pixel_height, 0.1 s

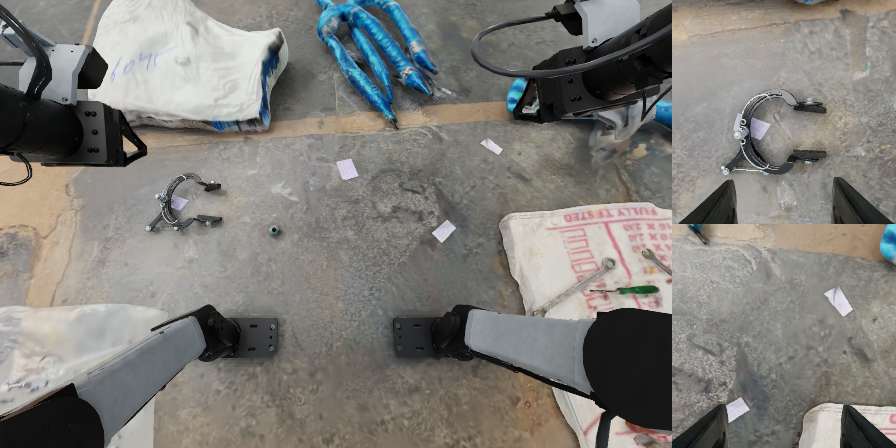R 283 297 262, -1 94 35, 98 -6 19, 56. L -304 318 211, -4 92 38, 100 4 1, 47. Camera 546, 0 95 30, 100 0 0

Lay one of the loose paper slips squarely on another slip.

R518123172484474494499 L130163169501505509499
